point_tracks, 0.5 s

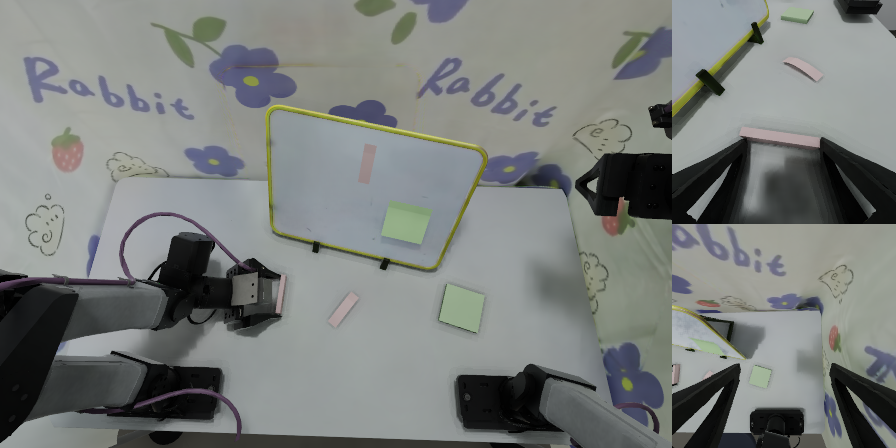R 361 -47 436, 1 -14 99, 100 5 0, 90. L -123 143 687, 82 16 55, 6 93 -37, 73. Camera 708, -1 -36 -93
0: (728.3, 190.2, 0.317)
1: (578.7, 184.3, 0.436)
2: (665.7, 188.4, 0.436)
10: (212.8, 292.7, 0.622)
11: (274.0, 320.0, 0.670)
12: (274.2, 273.0, 0.704)

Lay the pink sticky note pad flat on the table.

10: (214.0, 287.8, 0.623)
11: (273.5, 322.3, 0.667)
12: (276.2, 267.0, 0.708)
